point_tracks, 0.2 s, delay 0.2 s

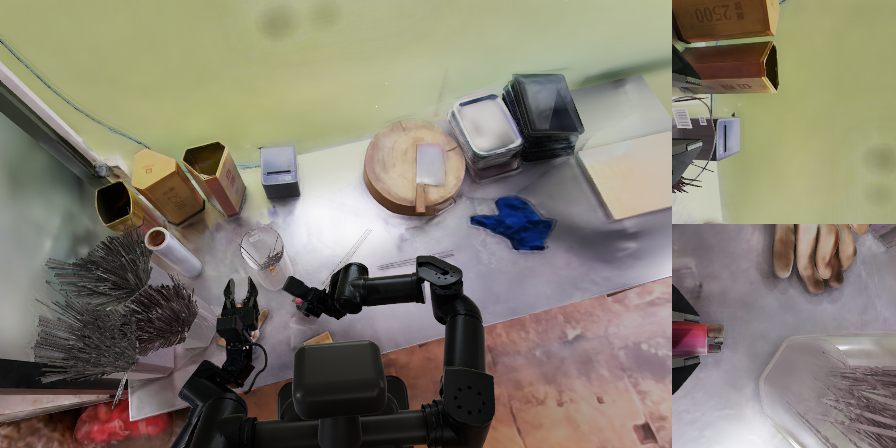R -107 255 1325, -44 14 89, 44 -83 35, 25. L -247 156 1056, -10 -85 51, 99 -10 2, 40. Camera 1373, -2 -39 -92
0: (317.8, 303.2, 1.218)
1: (300.1, 308.2, 1.317)
2: (306.4, 295.9, 1.333)
10: (240.4, 329.0, 0.995)
11: (252.7, 282.5, 1.057)
12: (229.8, 284.9, 1.056)

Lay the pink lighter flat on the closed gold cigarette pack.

0: (325.5, 311.3, 1.202)
1: (307.5, 319.7, 1.296)
2: (309.5, 309.1, 1.309)
10: (240.4, 329.0, 0.995)
11: (252.7, 282.4, 1.057)
12: (229.7, 284.9, 1.055)
